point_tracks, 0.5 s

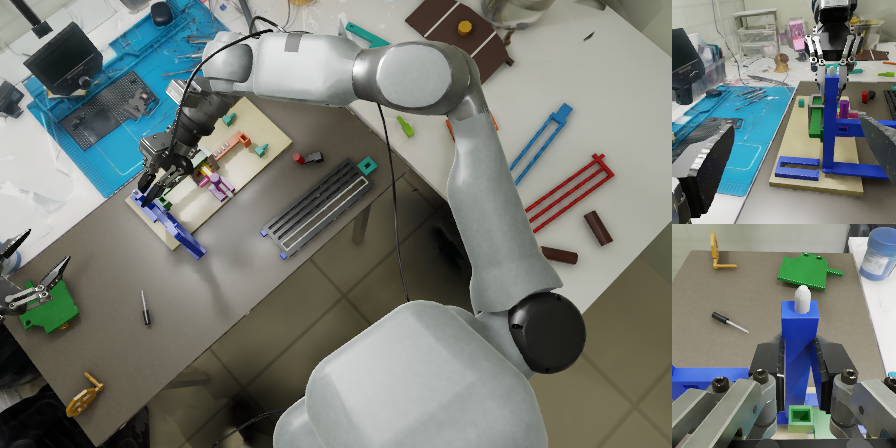R -350 -44 960, -61 72 33, -71 -68 18, 18. L -479 35 882, 54 -75 39, 84 53 -14, 79. Camera 1074, 0 -26 -96
0: (176.5, 148.7, 0.920)
1: (149.5, 206.5, 0.957)
2: (136.0, 192.5, 0.963)
10: (-8.6, 303.6, 0.836)
11: (71.0, 261.2, 0.875)
12: (25.4, 229.5, 0.889)

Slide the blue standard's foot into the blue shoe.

0: (177.2, 151.1, 0.929)
1: (147.0, 205.0, 0.966)
2: (140.0, 197.6, 0.970)
10: (-9.4, 303.8, 0.836)
11: (70.4, 261.5, 0.876)
12: (24.1, 229.5, 0.889)
